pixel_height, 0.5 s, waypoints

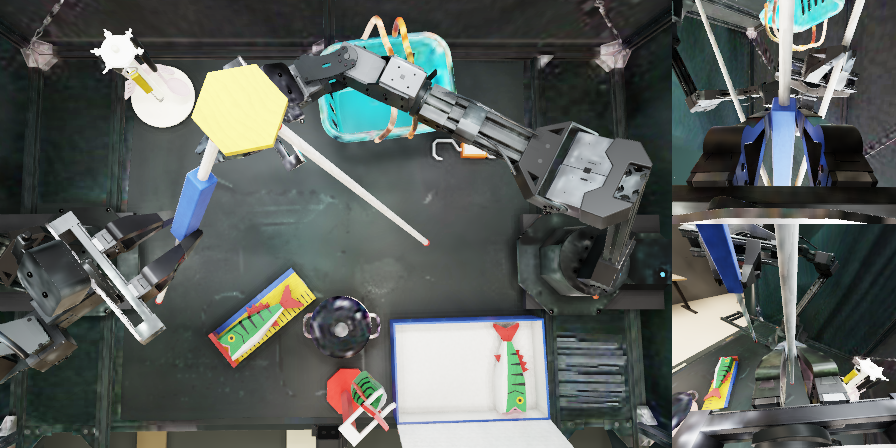R -151 563 144, -86 12 -50, -52 -19 83, 7. L -160 490 38, 72 35 60, -65 2 76, 20. Camera 888, 1 100 9, 100 -1 0

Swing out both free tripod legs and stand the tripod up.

R229098336528511492496 L185227400500500499480
